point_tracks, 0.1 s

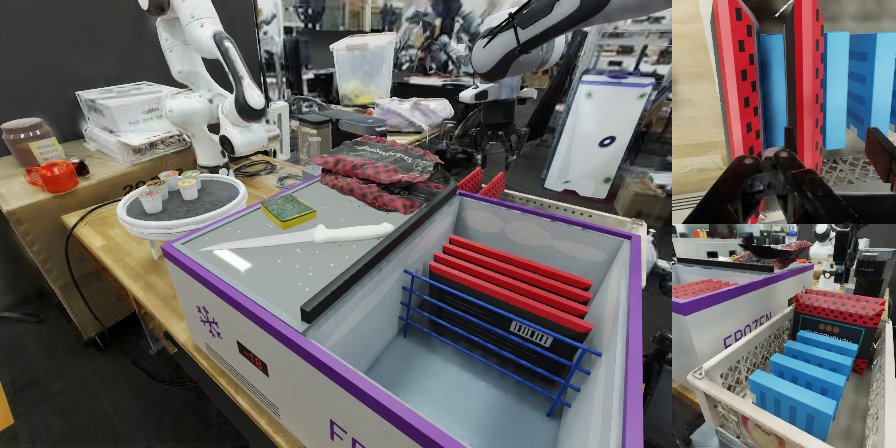R 419 -153 853, 16 89 42, 73 18 -66, 55. Camera 553, -1 -87 -50
0: (497.7, 118.9, 0.802)
1: (481.0, 164.9, 0.878)
2: (511.0, 166.7, 0.829)

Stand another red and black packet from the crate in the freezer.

0: (493.1, 119.1, 0.805)
1: (475.6, 165.6, 0.877)
2: (505.8, 167.2, 0.830)
